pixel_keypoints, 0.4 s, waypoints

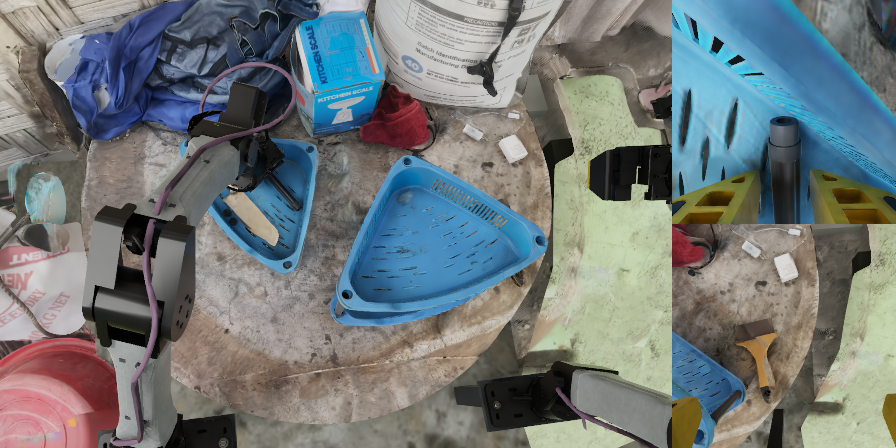R 389 -68 613, -9 -15 98, 99 -6 9, 94. L -138 -104 889, 9 2 100, 74 -67 -5, 25. Camera 832, 7 -33 -94

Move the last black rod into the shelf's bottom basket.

R869428500 L410403501433411501422426500
